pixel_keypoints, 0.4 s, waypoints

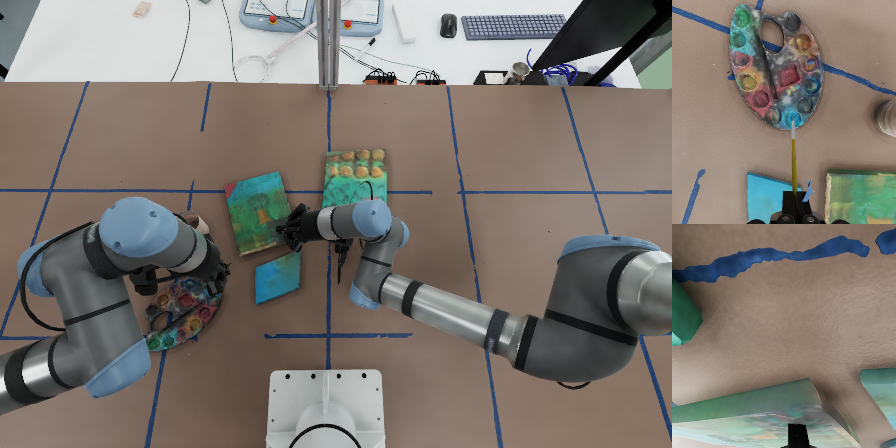R -146 16 837, -75 10 65, -17 93 -34, 0. L -250 103 690, 2 32 95, -34 -89 31, 5. Camera 829, 2 -34 -94

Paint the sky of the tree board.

R477504503448503506445517502 L362551493384563493387574496
